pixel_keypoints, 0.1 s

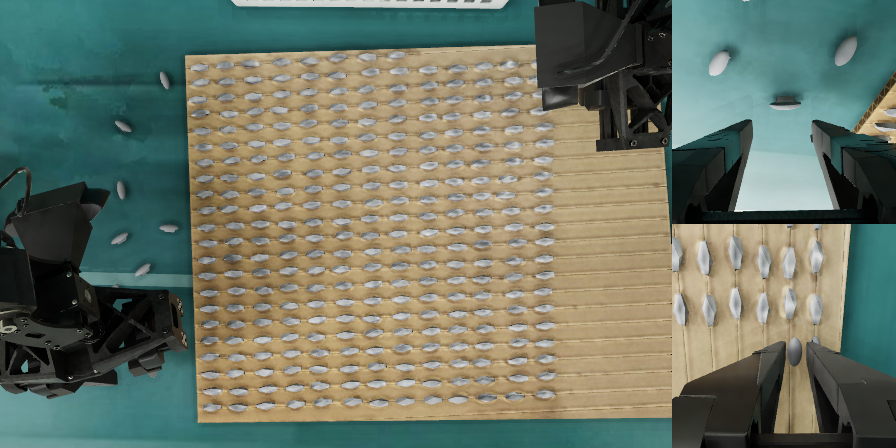R 218 -140 651, -26 -6 96, -7 -99 -8, 6. L -190 130 657, 15 42 90, 97 -25 -4, 29. Camera 686, -3 -5 -100

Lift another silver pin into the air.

R830240518741294515740259516 L232651512314697512269714510
